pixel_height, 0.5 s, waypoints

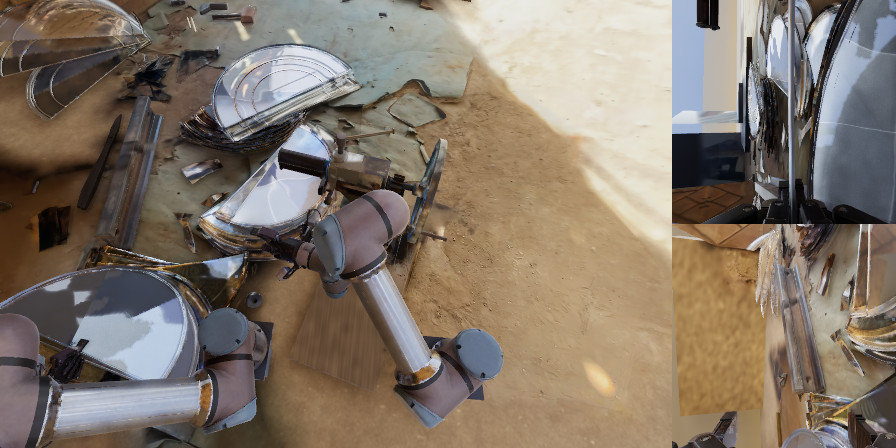R -238 1029 537, -89 23 40, 21 97 -10, 88. L -734 1112 221, 19 27 94, -6 96 -27, 6. Camera 1357, 2 87 50, 100 -2 0

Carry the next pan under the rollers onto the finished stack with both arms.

R257239329500500500499 L094359173482496503494
